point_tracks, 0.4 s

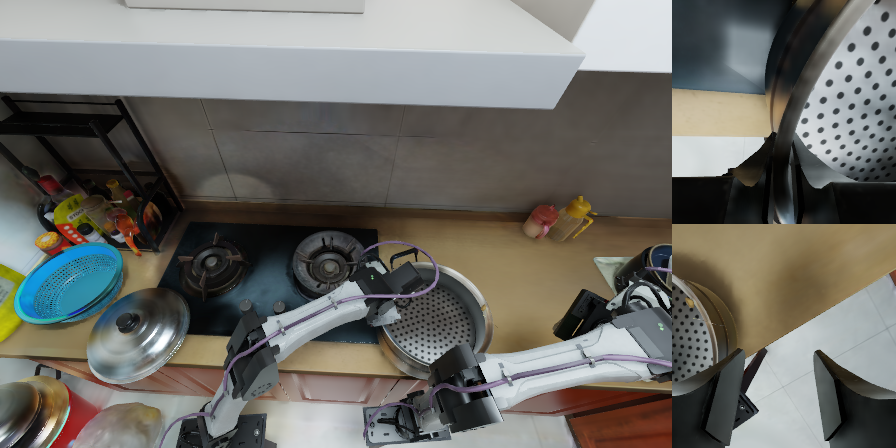R 480 222 570, 35 4 94, 82 47 -33, 58. L 122 253 755, 14 34 93, 97 -22 -7, 10. Camera 873, 1 -65 -76
0: (608.1, 358.7, 0.458)
1: (554.7, 323.2, 0.583)
2: (597.0, 346.3, 0.558)
10: (382.3, 317.8, 0.643)
11: (387.6, 318.1, 0.754)
12: (376.3, 320.3, 0.756)

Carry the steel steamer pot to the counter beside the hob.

0: (608.2, 358.8, 0.458)
1: (554.9, 323.4, 0.583)
2: (596.8, 346.2, 0.558)
10: (374.7, 321.1, 0.658)
11: (385.3, 320.0, 0.770)
12: (359.8, 324.2, 0.771)
